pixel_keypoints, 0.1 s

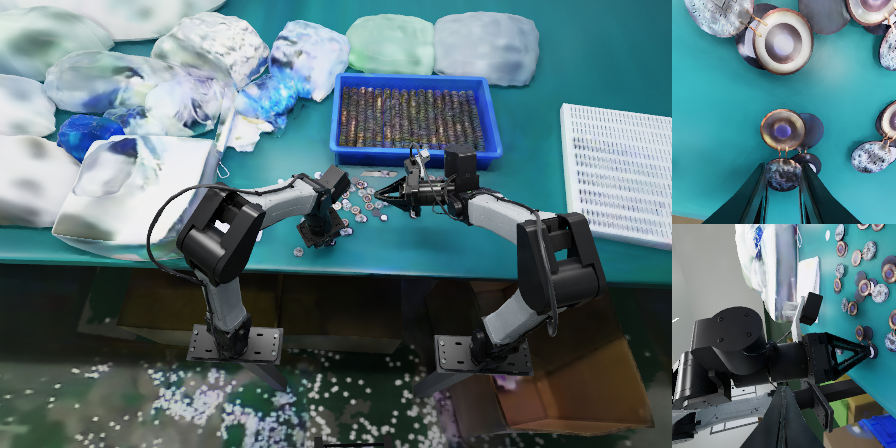R 102 -68 880, -96 1 27, 24 51 83, 0. L -26 45 991, 13 45 88, 87 -48 12, 23. Camera 906, -1 -48 -88

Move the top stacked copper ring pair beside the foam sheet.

R598454500544451497545461503 L478475456499507452487512463
